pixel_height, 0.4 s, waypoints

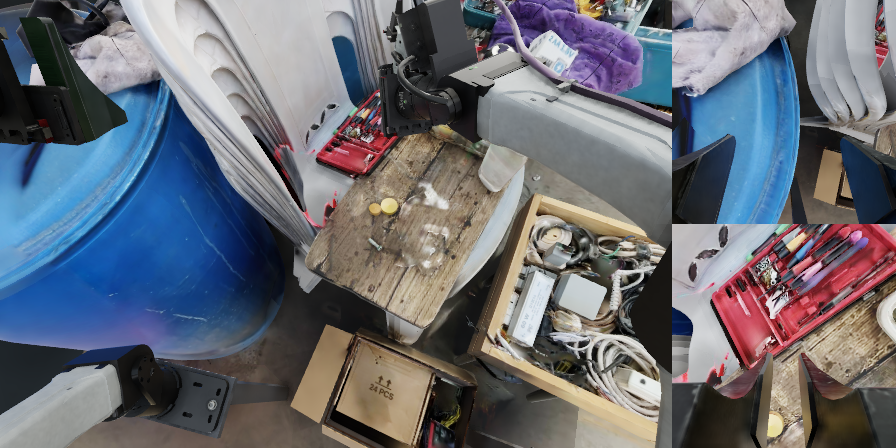R 47 453 412, -31 67 68, 95 17 26, 21. L -313 254 282, 16 57 80, 98 0 -19, 87. Camera 558, -9 89 44, 99 10 0

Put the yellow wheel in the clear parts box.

R391146115502441479501 L079109305500500500500
